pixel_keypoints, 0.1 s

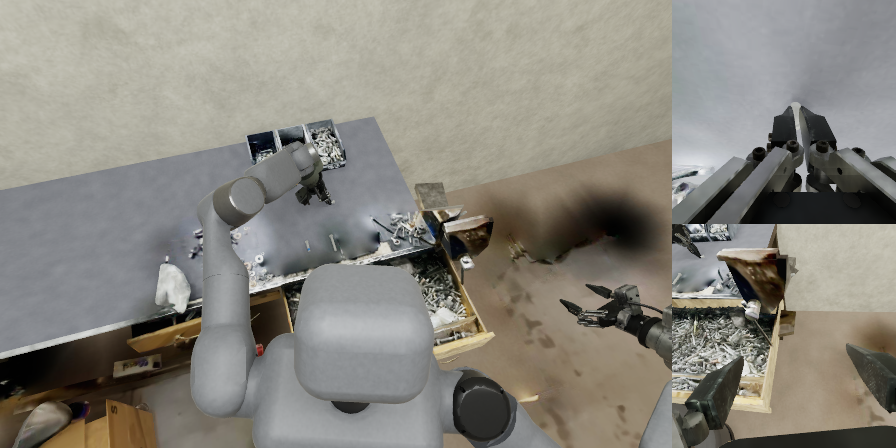R 601 174 1021, -38 -30 87, 89 -38 26, 88. L -22 -75 1419, 29 38 88, -40 -79 47, 7. Camera 1181, 2 -52 -85

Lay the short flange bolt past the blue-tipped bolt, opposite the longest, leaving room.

L483444499493465497495470501
